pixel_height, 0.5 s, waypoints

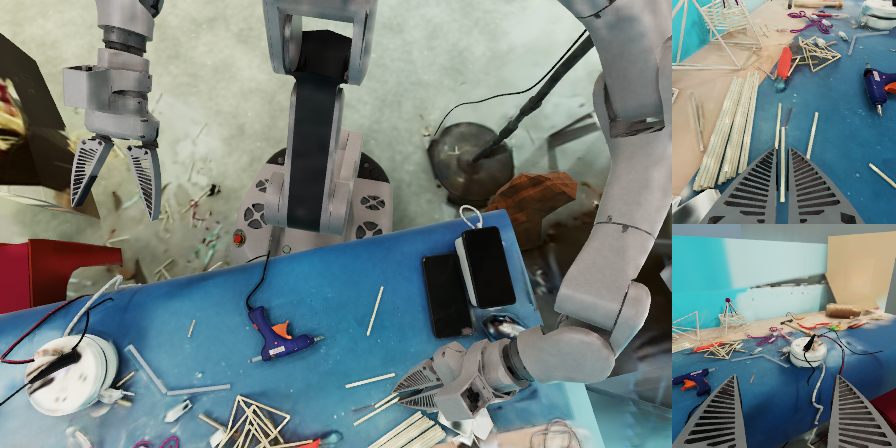R -361 585 151, -16 38 -91, -98 2 18, 119. L 124 740 -169, -56 75 -35, -52 0 85, 12. Base. Camera 765, 0 98 21, 100 0 0

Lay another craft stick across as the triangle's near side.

R116208180500500500499 L402392018500501500500
